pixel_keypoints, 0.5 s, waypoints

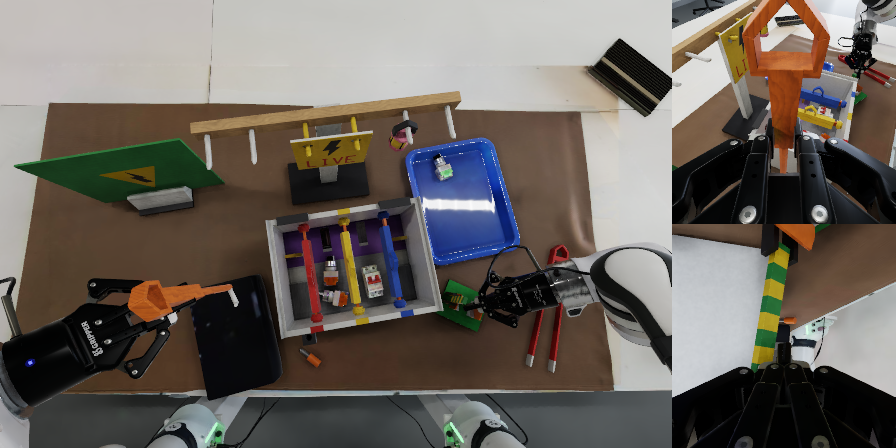R 304 189 699, -81 36 47, 36 93 -10, 0. L -210 99 418, 72 -35 59, 52 85 -13, 20. Camera 866, 2 -15 -99

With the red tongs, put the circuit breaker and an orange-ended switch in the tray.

R714588484651600493656616491 L239687499351618502343600496
